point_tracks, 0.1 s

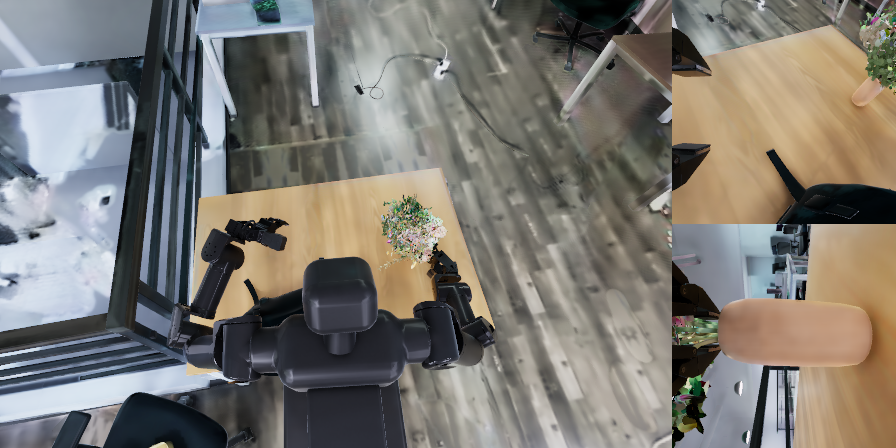R 305 43 1480, -58 -65 49, -81 52 -27, 22. L -195 33 1333, 50 6 86, -30 95 11, 59. Camera 1469, -1 -48 -88
0: (431.5, 254.9, 1.422)
1: (414.5, 231.9, 1.486)
2: (406.7, 237.4, 1.474)
10: (260.6, 231.6, 1.230)
11: (279.8, 243.0, 1.338)
12: (285.9, 222.6, 1.329)

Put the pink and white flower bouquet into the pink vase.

0: (431.1, 255.5, 1.427)
1: (412.0, 234.0, 1.488)
2: (408.4, 236.6, 1.483)
10: (260.6, 231.6, 1.230)
11: (279.8, 243.1, 1.338)
12: (286.0, 222.5, 1.329)
